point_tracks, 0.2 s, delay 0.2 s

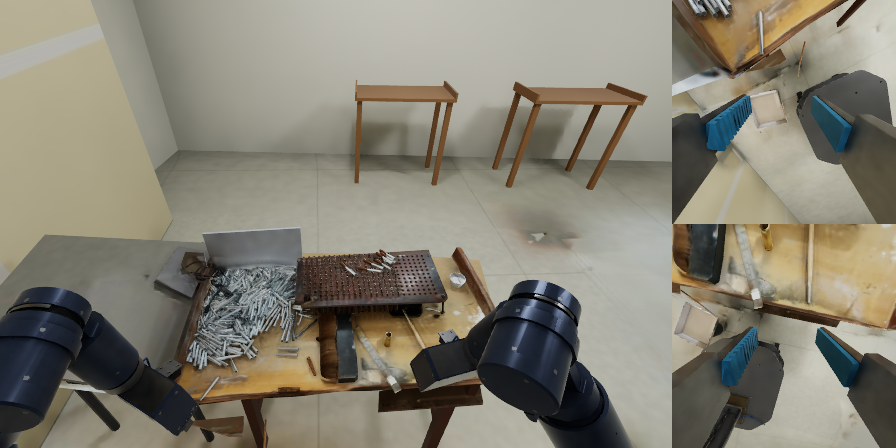R 190 273 569, -8 61 79, 97 -15 21, 56. L -270 314 527, 6 74 67, 90 25 -35, 56. Base. Head 0 36. Camera 664, 0 -81 -58
0: (470.1, 358.4, 0.475)
1: (423.2, 382.9, 0.561)
2: (461.3, 372.2, 0.577)
10: (137.5, 385.9, 0.446)
11: (189.0, 425.8, 0.514)
12: (155.8, 404.5, 0.540)
base: (0.000, 0.000, 0.000)
head: (0.000, 0.620)

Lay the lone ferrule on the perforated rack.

0: (470.1, 358.3, 0.475)
1: (423.5, 382.8, 0.561)
2: (461.1, 372.2, 0.577)
10: (137.6, 386.0, 0.446)
11: (188.8, 425.7, 0.514)
12: (155.9, 404.7, 0.540)
base: (0.020, -0.002, 0.000)
